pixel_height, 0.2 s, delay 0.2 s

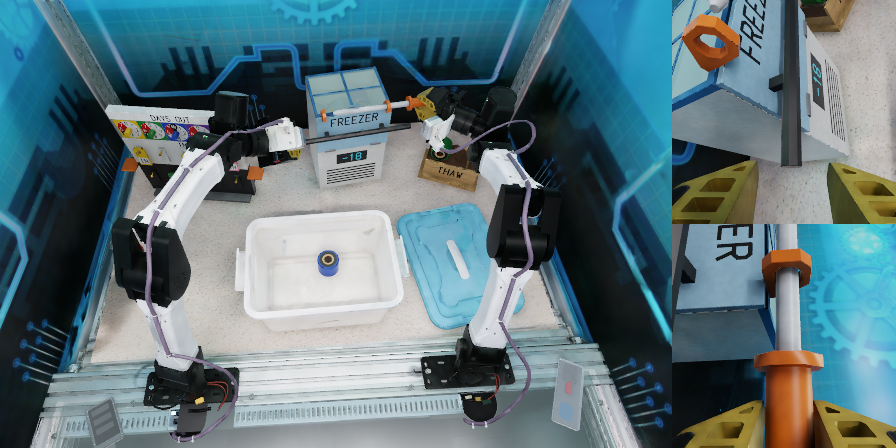R 202 651 748, -83 0 56, 2 -100 4, 21. L -95 688 655, 70 51 50, 17 57 -81, 35. Camera 945, 0 85 53, 100 0 0

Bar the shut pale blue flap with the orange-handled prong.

R418102296504501498479 L294142256500500500501
